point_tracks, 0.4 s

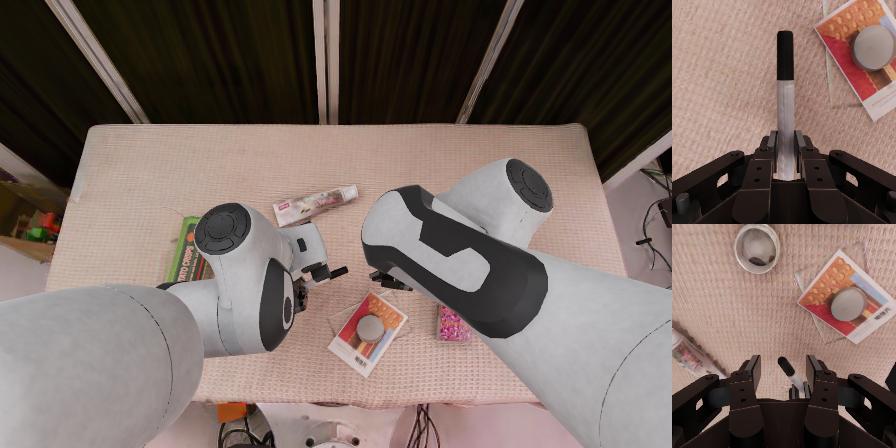R 74 65 729, -41 33 85, -3 93 -37, 42. L -68 115 783, 19 34 92, 33 86 -39, 14. Camera 838, 0 -39 -92
0: (418.7, 240.9, 0.627)
1: (378.5, 244.4, 0.741)
2: (378.8, 278.6, 0.718)
10: (279.3, 270.6, 0.672)
11: (302.2, 294.4, 0.776)
12: (296.9, 277.5, 0.789)

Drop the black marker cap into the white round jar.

0: (418.5, 241.1, 0.626)
1: (377.5, 245.3, 0.739)
2: (377.8, 279.5, 0.715)
10: (288.7, 252.4, 0.680)
11: (315.7, 277.7, 0.780)
12: (315.9, 267.4, 0.788)
